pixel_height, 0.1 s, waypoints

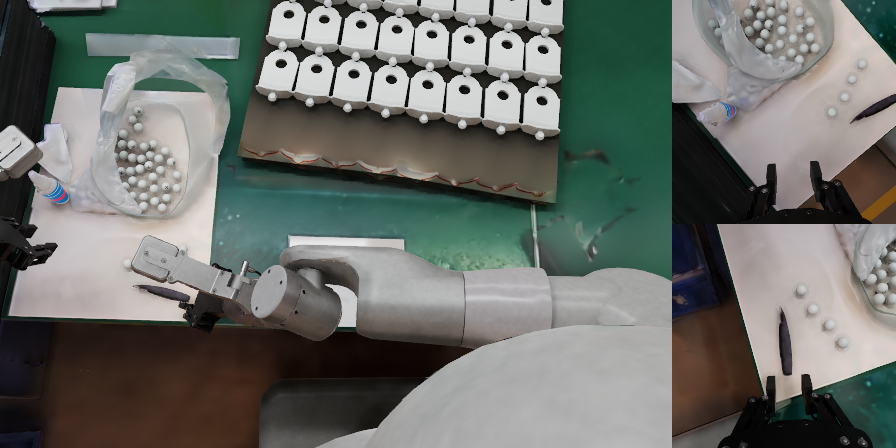R -199 847 167, -63 76 18, 28 0 96, 24. L -394 775 227, 22 94 27, 77 0 -63, 32. Camera 905, 0 95 31, 100 0 0

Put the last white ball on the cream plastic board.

R200301067500501500499 L036240129500500500501
